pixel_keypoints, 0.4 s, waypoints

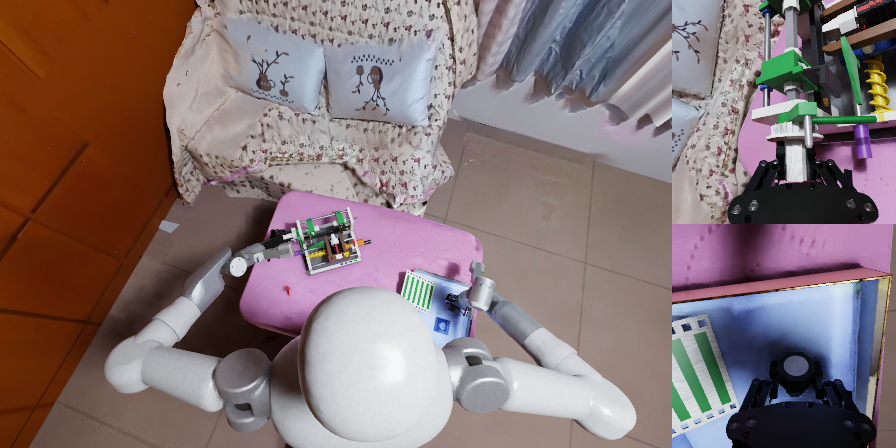R 429 291 1206, 3 34 94, 90 39 -17, 31. L -171 43 1199, 59 -34 74, 23 94 25, 19. Camera 1262, -2 -37 -93

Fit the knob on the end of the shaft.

R625603473610605475614609480 L428537500453521498453514502
